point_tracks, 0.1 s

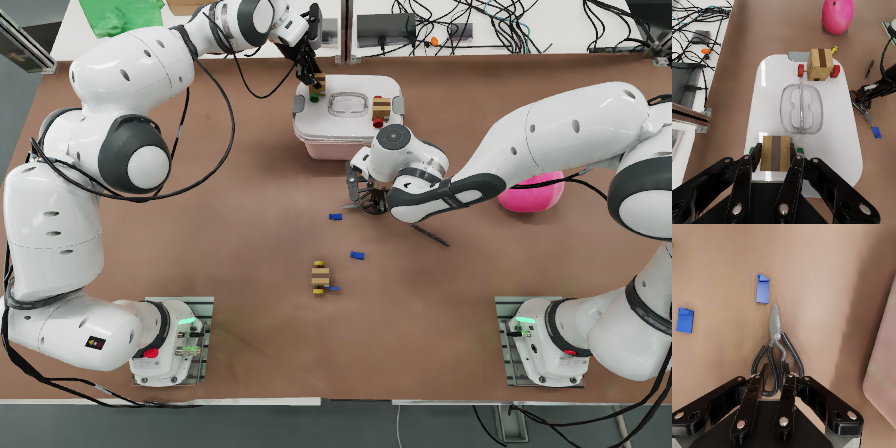R 125 -73 974, 1 32 95, -13 -94 32, 25. L -58 -434 915, 44 30 85, -2 95 -32, 44. Camera 932, -1 -32 -95
0: (380.1, 184.4, 0.860)
1: (376.6, 207.7, 0.967)
2: (374.2, 194.7, 0.981)
10: (294.5, 47.2, 0.814)
11: (316.3, 87.3, 0.905)
12: (317.1, 70.5, 0.926)

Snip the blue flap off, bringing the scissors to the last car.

0: (380.1, 184.3, 0.860)
1: (376.0, 204.0, 0.971)
2: (374.9, 198.3, 0.977)
10: (294.5, 47.1, 0.814)
11: (316.5, 81.9, 0.912)
12: (316.9, 75.5, 0.919)
